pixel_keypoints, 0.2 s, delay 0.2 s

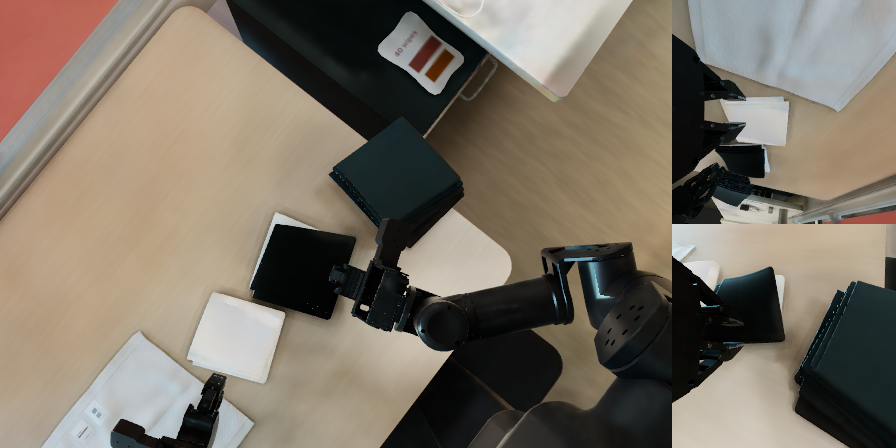R 14 104 1082, -33 -8 94, 88 35 33, 27. L -227 311 1047, 15 -51 85, 23 -82 -53, 35. Camera 1137, 1 -5 -100

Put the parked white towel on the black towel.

R567605455518575443541588458 L359822500384727499380758501
